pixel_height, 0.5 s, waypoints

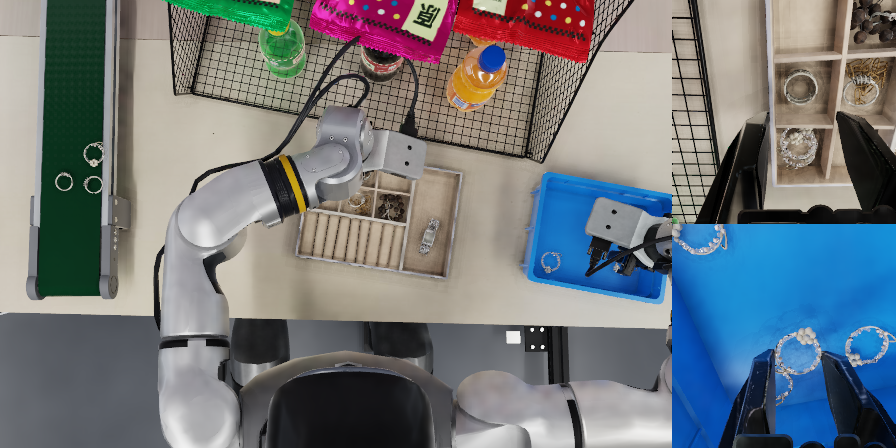R 393 839 46, -7 100 2, 42 1 91, 26. L 33 820 155, 12 99 -2, -16 0 -99, 37. Camera 866, 0 100 9, 100 0 0

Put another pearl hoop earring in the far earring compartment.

R577231105501499500489 L284162098501489505499
